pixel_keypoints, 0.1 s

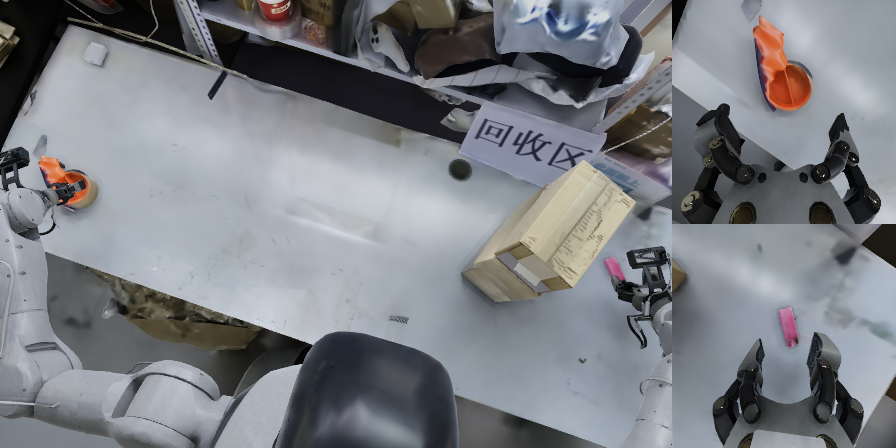R 684 125 1130, 4 -38 93, 98 -14 -10, 63. L -658 -72 1140, -17 -23 96, 93 -37 8, 120. Camera 1206, 0 -22 -98

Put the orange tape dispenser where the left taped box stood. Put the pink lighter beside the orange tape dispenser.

R820618505771581505811574504 L204465506254433505194468504
